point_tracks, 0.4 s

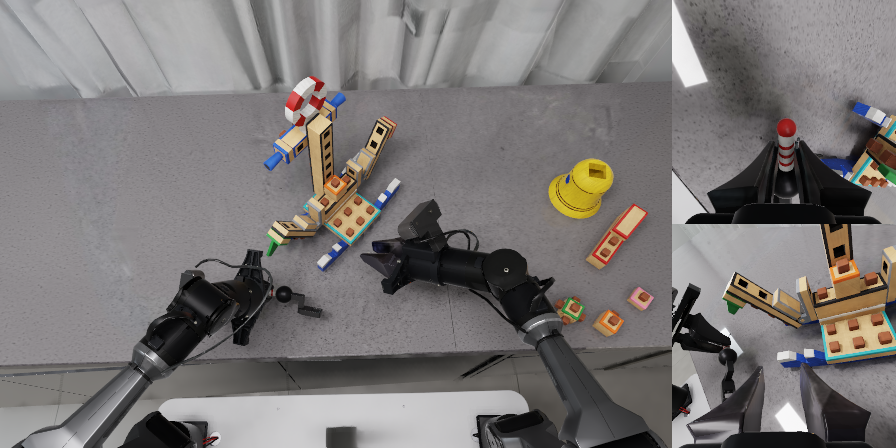R 63 51 800, -78 -12 61, 58 -51 63, 28. L -126 123 849, 21 4 98, 16 -99 0, 13. Camera 888, -2 -42 -91
0: (437.2, 266.0, 0.727)
1: (365.5, 261.6, 0.785)
2: (380.5, 246.0, 0.816)
10: (238.8, 299.8, 0.732)
11: (267.9, 283.0, 0.849)
12: (265.1, 300.8, 0.849)

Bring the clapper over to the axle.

0: (440.2, 289.5, 0.734)
1: (365.6, 289.7, 0.779)
2: (377.8, 276.1, 0.816)
10: (263.8, 289.0, 0.718)
11: (296.3, 270.6, 0.830)
12: (292.9, 280.9, 0.833)
